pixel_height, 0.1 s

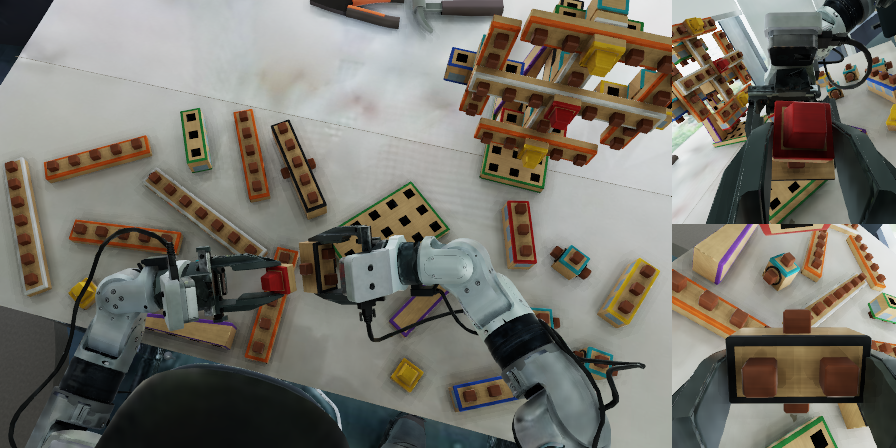R -20 595 187, -90 42 11, -10 -44 89, 63. L -72 546 155, 99 -11 5, 10 48 -87, 31. Camera 687, 0 92 38, 100 0 0

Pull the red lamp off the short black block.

R320266095502498503459 L268280139497498502469
